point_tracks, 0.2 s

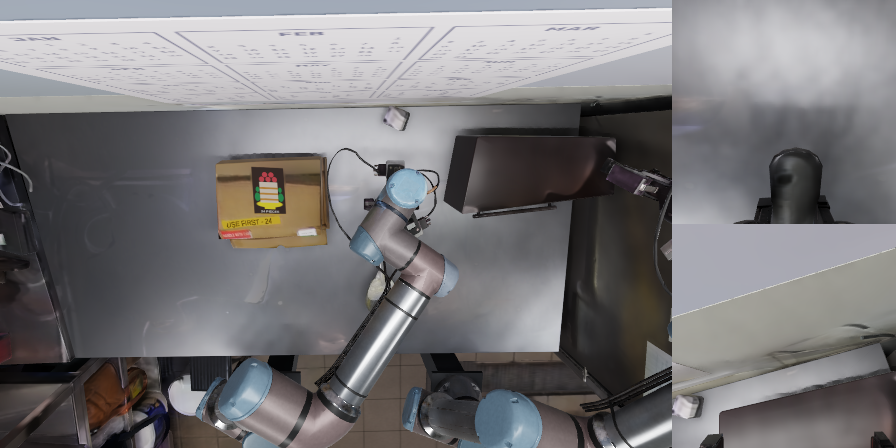R 501 -93 717, -12 -49 86, 96 18 23, 87. L 135 -40 1093, -1 10 100, 100 0 0, 28. Camera 1200, 0 20 -98
0: (685.5, 200.6, 0.613)
1: (601.6, 163.2, 0.704)
2: (651.4, 176.1, 0.729)
10: (393.8, 201.8, 0.973)
11: (396.3, 208.6, 1.093)
12: (378.2, 208.6, 1.093)

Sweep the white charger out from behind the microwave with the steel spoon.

0: (685.6, 200.7, 0.613)
1: (601.6, 163.3, 0.704)
2: (651.5, 176.1, 0.729)
10: (389.4, 183.1, 1.040)
11: (387.6, 200.3, 1.154)
12: (380.3, 200.2, 1.154)
